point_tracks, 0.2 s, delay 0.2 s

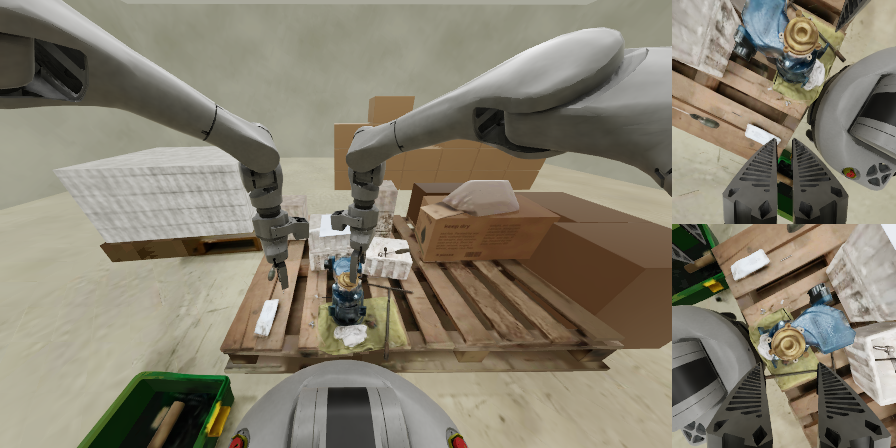R 75 155 641, 0 87 50, 40 -45 80, 91. L -165 180 588, 0 87 49, 47 44 -77, 26. Base. Camera 707, 0 -87 -50
0: (360.3, 240.5, 0.581)
1: (352.6, 280.8, 0.597)
2: (362.7, 259.8, 0.685)
10: (277.5, 250.8, 0.528)
11: (285.2, 286.6, 0.570)
12: (281.5, 276.6, 0.606)
base: (0.000, 0.000, 0.000)

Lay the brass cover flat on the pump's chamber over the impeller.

done
